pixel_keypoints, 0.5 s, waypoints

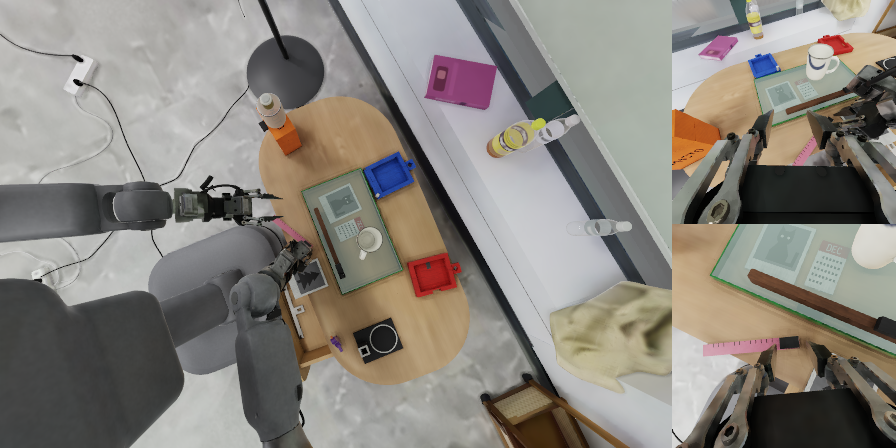R -105 79 798, 25 -27 93, 80 60 -4, 45. L -160 -46 662, 79 -4 61, 3 100 2, 48. Camera 841, 0 -6 -100

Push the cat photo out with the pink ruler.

R454651352460596369482614369 L418492530450524545460498534
